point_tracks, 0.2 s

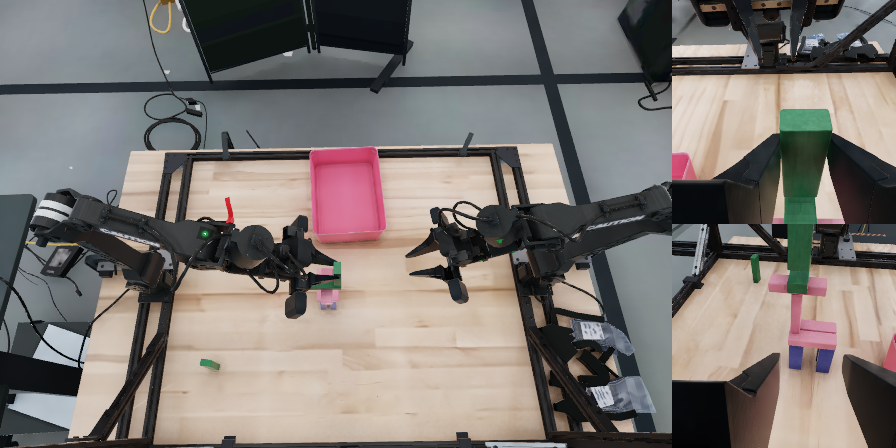R 153 80 848, -87 31 39, -13 -90 42, 33. L -7 88 811, 91 17 38, 1 91 -42, 23. Camera 1036, -1 -42 -91
0: (474.6, 247.0, 0.801)
1: (416.8, 277.4, 0.837)
2: (411.2, 251.9, 0.859)
10: (270.6, 262.4, 0.766)
11: (332.4, 281.9, 0.802)
12: (332.3, 259.9, 0.820)

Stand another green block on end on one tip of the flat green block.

0: (474.6, 247.1, 0.801)
1: (416.7, 277.1, 0.837)
2: (411.2, 252.2, 0.859)
10: (270.5, 262.5, 0.768)
11: (332.1, 279.0, 0.807)
12: (332.0, 262.8, 0.820)
